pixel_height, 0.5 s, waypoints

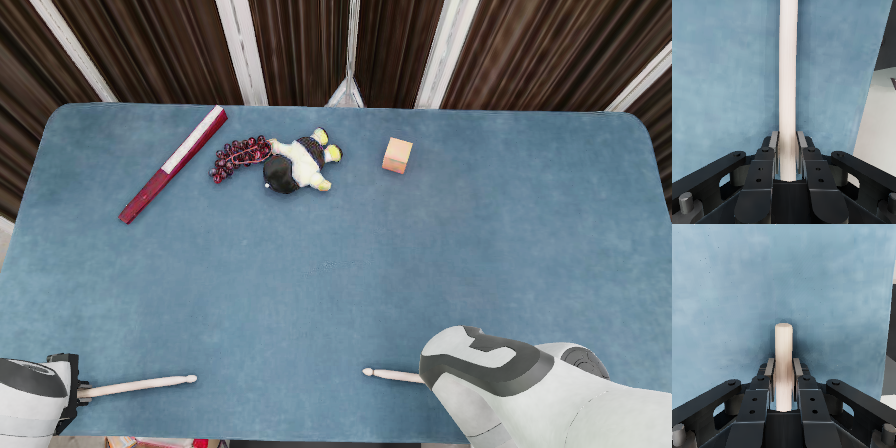R 265 858 29, -10 100 1, -11 0 -99, 14. L -441 855 12, 10 100 2, 16 0 -99, 14. Camera 880, 2 93 37, 100 -2 0

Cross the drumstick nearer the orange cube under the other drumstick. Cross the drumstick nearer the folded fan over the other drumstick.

R472385024500500501486 L081395025500500499486
